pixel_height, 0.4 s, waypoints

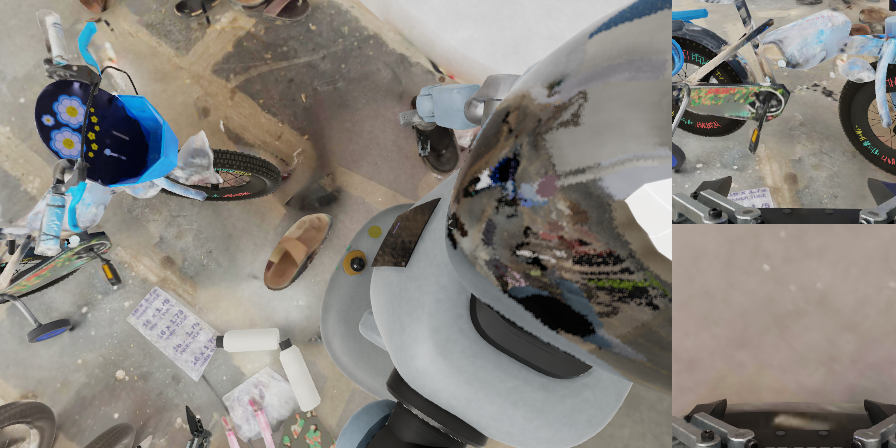R 289 1306 538, 5 100 1, -19 0 98, 104. L -313 749 -230, -51 57 64, 77 -1 63, 104. Camera 1313, 0 98 18, 100 0 0

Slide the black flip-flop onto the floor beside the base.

R421142009500500500500
